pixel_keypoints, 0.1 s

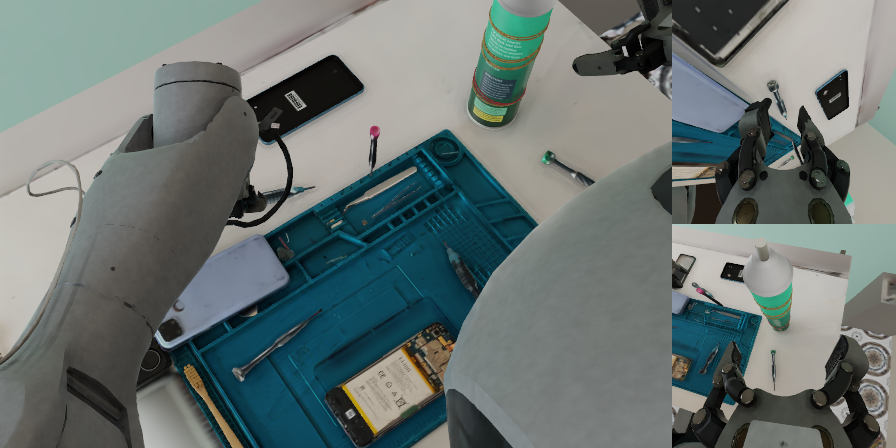R 293 -211 869, -62 -18 77, 65 -66 37, 121. L -111 -50 932, 3 14 99, -4 -99 14, 34. Camera 858, 0 -48 -88

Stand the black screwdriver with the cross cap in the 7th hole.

L388391511402403511409472505
